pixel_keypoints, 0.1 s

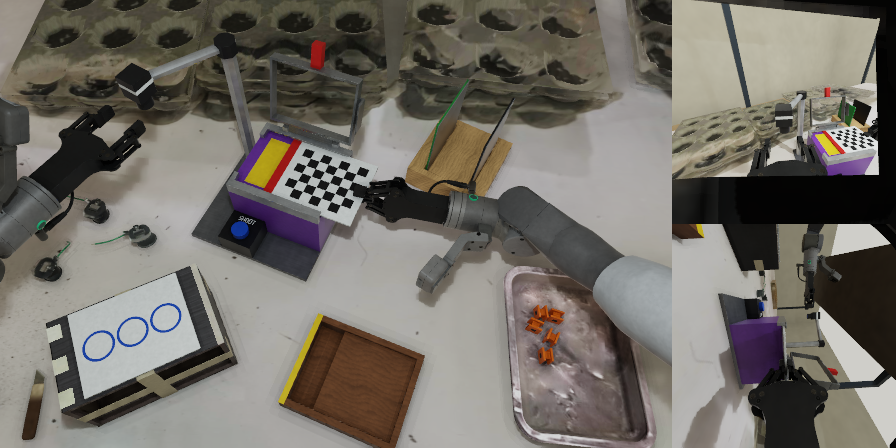R 35 -47 769, -97 -20 11, 0 -51 -86, 5. L -297 -141 680, 49 -72 49, 87 42 -25, 49. Camera 752, 0 -51 -86

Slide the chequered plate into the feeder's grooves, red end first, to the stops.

R597476501521465508522444494 L220436500307363499267334501
